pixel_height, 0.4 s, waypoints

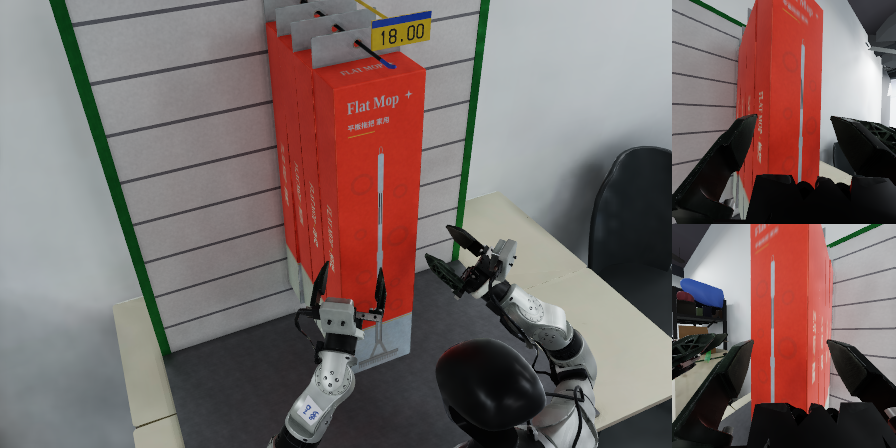R 158 639 774, -74 -51 45, 52 0 85, 81. L 7 633 704, 19 -51 84, 98 0 -22, 81. Camera 1104, -2 61 79, 100 3 0

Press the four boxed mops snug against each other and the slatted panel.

done
